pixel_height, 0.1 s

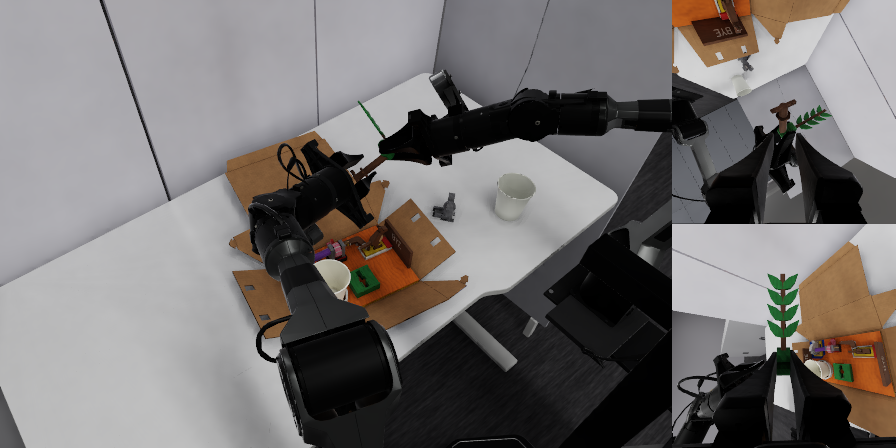R 87 588 654, -87 45 19, 49 84 25, 15. L 41 589 607, 55 32 77, -60 -48 64, 26. Camera 879, 0 76 64, 100 0 0

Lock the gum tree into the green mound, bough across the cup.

R390149291500500500485 L356175289498500501501
